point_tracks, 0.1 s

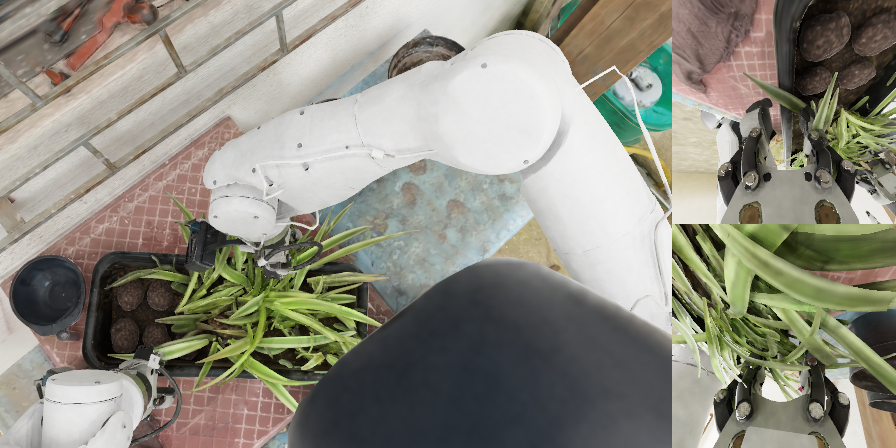R -82 58 893, 8 42 91, 4 -91 41, 41. L -265 223 854, 1 4 100, 4 -100 4, 35. Camera 1040, 0 -23 -97
0: (269.3, 229.7, 0.785)
1: (282.0, 279.3, 0.881)
2: (284.9, 243.1, 0.906)
10: (128.7, 393.1, 0.734)
11: (159.7, 354.1, 0.856)
12: (157.9, 391.5, 0.853)

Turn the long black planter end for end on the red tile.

0: (270.1, 231.2, 0.789)
1: (282.8, 280.4, 0.886)
2: (285.7, 244.0, 0.911)
10: (130.4, 391.8, 0.740)
11: (160.9, 352.9, 0.861)
12: (159.1, 390.3, 0.858)
